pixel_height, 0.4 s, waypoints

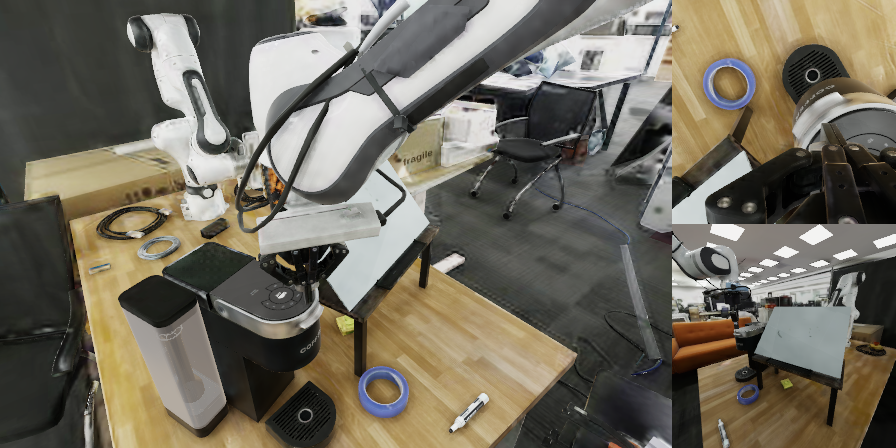R -54 364 421, 0 100 0, -97 0 -24, 0. Camera 698, -1 50 87, 100 3 0

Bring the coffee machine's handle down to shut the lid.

R312305315500503500501
